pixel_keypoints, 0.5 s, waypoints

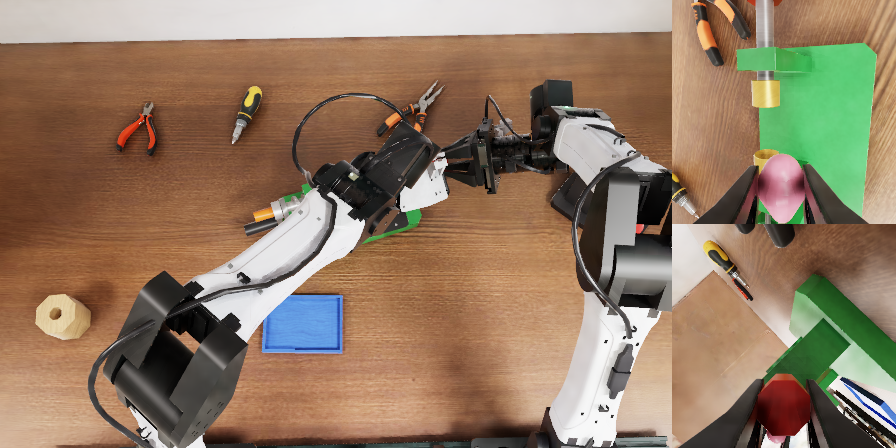R 164 -100 895, -91 5 42, 24 88 41, 22. L 61 -50 825, 12 -15 98, 30 95 10, 22. Camera 883, -1 -36 -93

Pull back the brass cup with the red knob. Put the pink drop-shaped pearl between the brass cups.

R692392504614390517618414511 L541455533545453528541425528
